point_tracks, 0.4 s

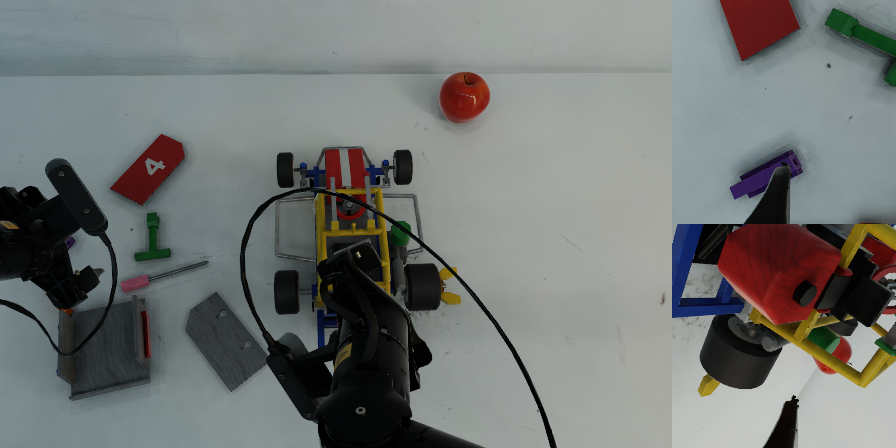R 41 61 547, 11 -38 92, -47 -84 -29, 83. L -314 25 657, 2 0 100, 56 83 -2, 80. Camera 684, 0 -53 -85
0: (370.8, 358.0, 0.437)
1: (399.9, 325.7, 0.562)
2: (353.7, 242.5, 0.532)
10: (11.7, 249.1, 0.537)
11: (96.5, 279.5, 0.657)
12: (50.0, 210.2, 0.658)

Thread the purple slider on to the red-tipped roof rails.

0: (367.7, 361.3, 0.443)
1: (410.9, 310.8, 0.563)
2: (329.6, 245.2, 0.534)
10: (-26.6, 223.6, 0.551)
11: (79.5, 256.5, 0.663)
12: (25.8, 198.4, 0.676)
